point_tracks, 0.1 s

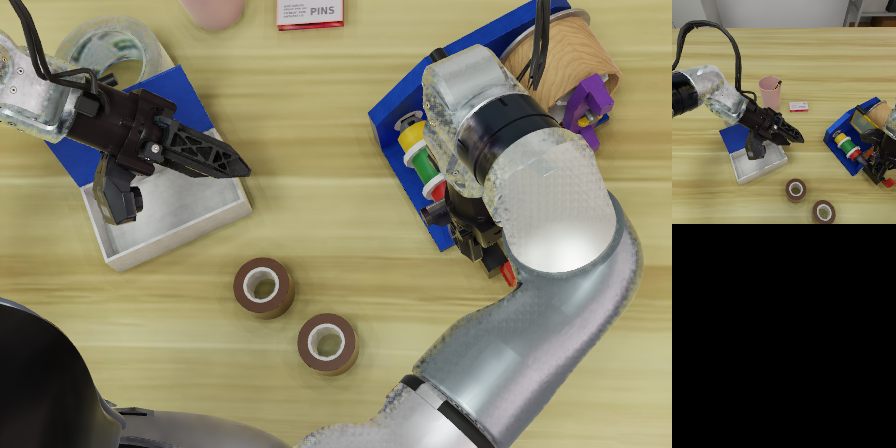R 132 16 829, 22 45 86, -89 46 -2, 28. L -90 -46 807, 83 33 44, 45 6 -89, 46. Camera 877, -14 -30 -94
0: (478.8, 172.2, 0.726)
1: (517.6, 229.6, 0.830)
2: (467.0, 256.1, 0.829)
10: (88.5, 112.8, 0.754)
11: (241.0, 168.7, 0.777)
12: (212.7, 167.9, 0.836)

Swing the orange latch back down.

0: (481.1, 161.1, 0.711)
1: (498.7, 223.2, 0.818)
2: (478.0, 235.0, 0.817)
10: (88.6, 113.0, 0.753)
11: (241.1, 168.8, 0.777)
12: (213.0, 168.0, 0.836)
